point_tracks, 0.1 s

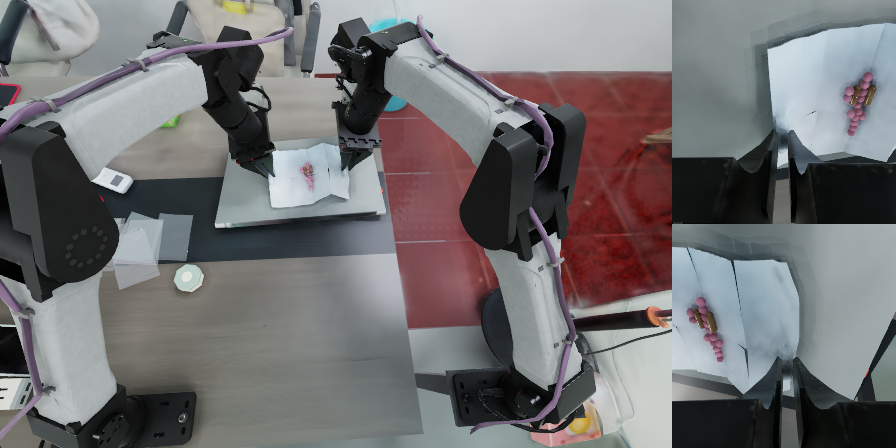R 21 -126 615, -25 29 92, 96 -1 27, 8. L -136 -109 604, 17 25 95, 97 -21 -12, 8. Camera 564, 3 -43 -90
0: (366.1, 128.5, 0.504)
1: (339.4, 162.5, 0.611)
2: (352.5, 163.1, 0.619)
10: (240.5, 139.4, 0.490)
11: (275.3, 168.6, 0.602)
12: (262.2, 171.8, 0.606)

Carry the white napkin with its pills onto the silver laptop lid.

0: (363.4, 133.0, 0.513)
1: (342.1, 167.0, 0.622)
2: (351.3, 167.0, 0.627)
10: (244.6, 142.7, 0.497)
11: (273.9, 172.6, 0.611)
12: (264.5, 174.6, 0.613)
